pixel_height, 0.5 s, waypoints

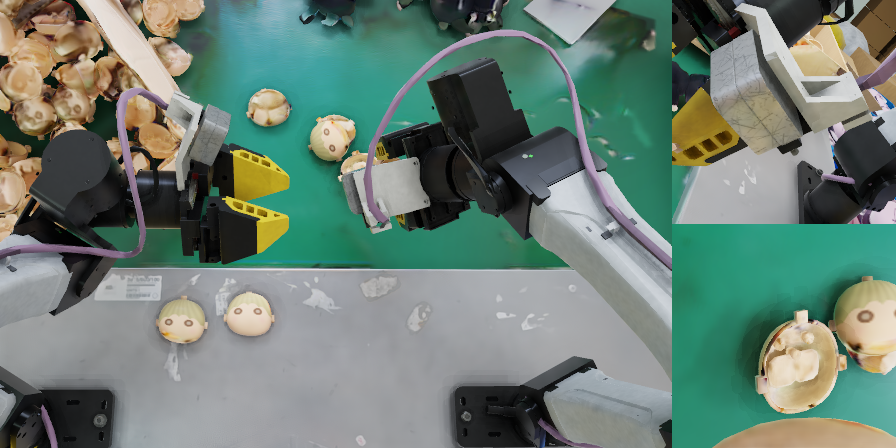R 109 735 268, -44 86 25, -31 -40 86, 50. L -20 651 211, 100 1 1, 1 -65 -76, 74. Camera 849, 6 96 28, 100 -6 0

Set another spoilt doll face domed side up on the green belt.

R378184164524478552490 L277201197500500500501
